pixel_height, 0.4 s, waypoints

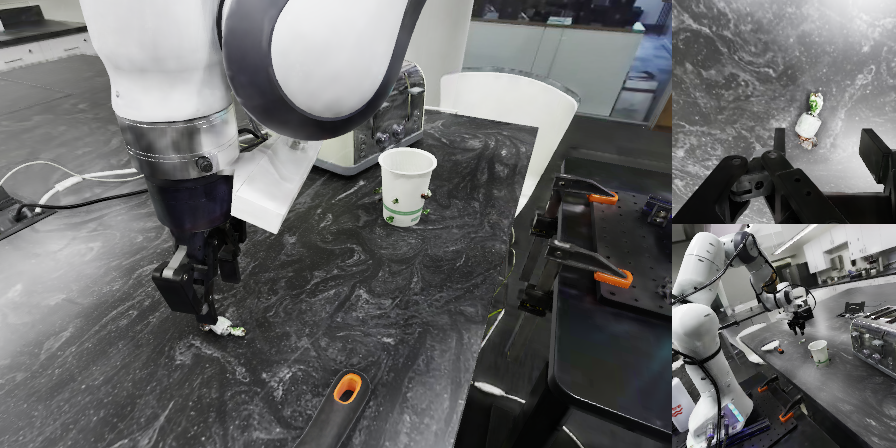R -129 318 300, -1 100 0, -19 0 -98, 58. Camera 385, 0 59 81, 100 0 0

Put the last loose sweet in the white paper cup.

R215304047500519498500
